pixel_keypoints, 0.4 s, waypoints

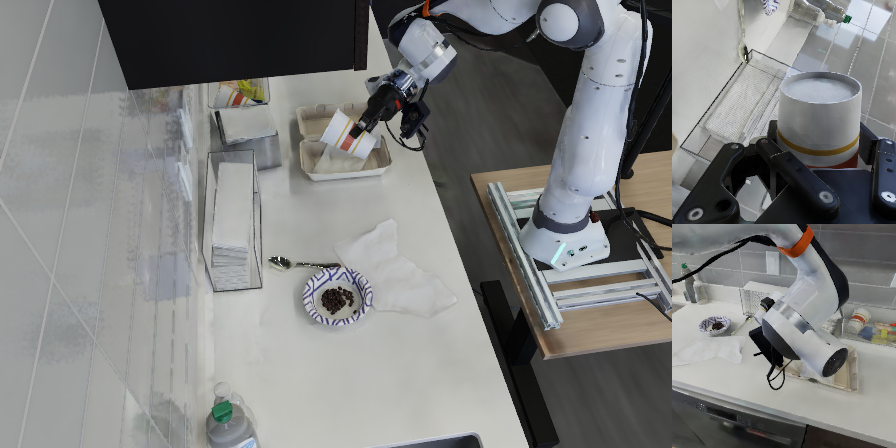R 34 -194 1347, -61 71 -34, 18 -29 -94, 70. Camera 1284, 0 -64 -77

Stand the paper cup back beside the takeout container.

R557270559516310569527304577
